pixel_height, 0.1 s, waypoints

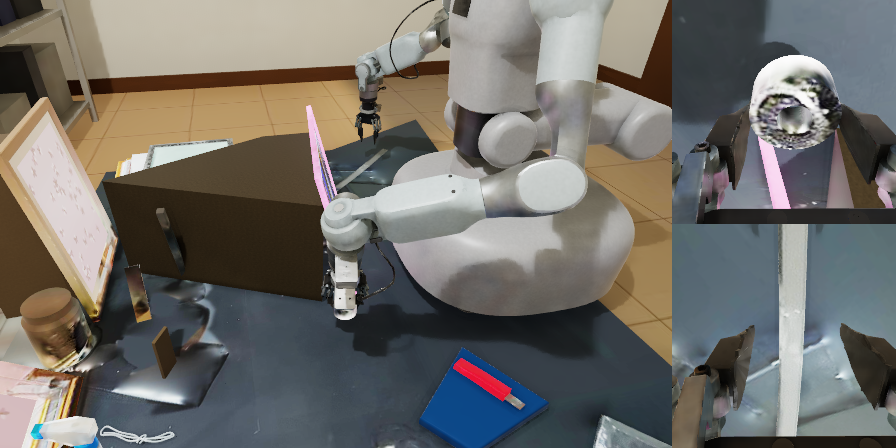R 130 711 1735, 4 100 6, 87 0 -49, 56. L 21 743 804, 1 96 30, -100 0 2, 56. Camera 818, 0 54 84, 100 0 0

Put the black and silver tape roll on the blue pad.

R368141107500498499501 L363319078500495501460
